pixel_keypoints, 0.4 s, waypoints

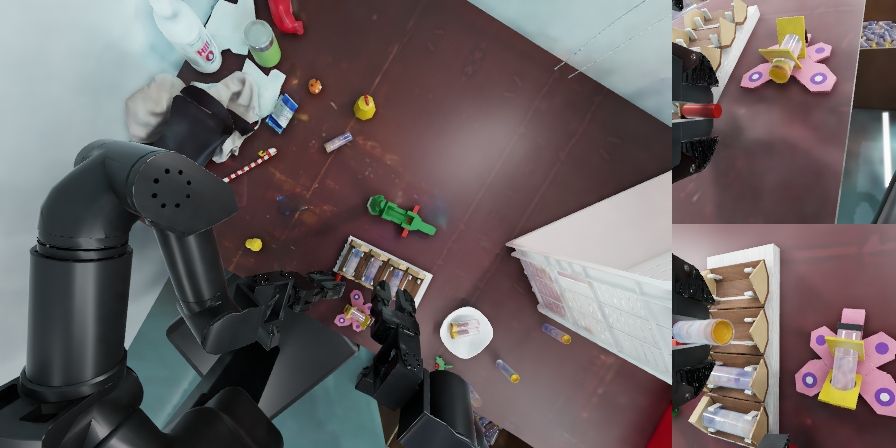R 136 157 697, 15 -36 92, -91 -42 -2, 22. L -3 150 754, 63 1 78, -72 -38 58, 13. Camera 778, 0 5 -100

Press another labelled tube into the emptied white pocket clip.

R558645516562599514550591515 L466598500496584495501589505
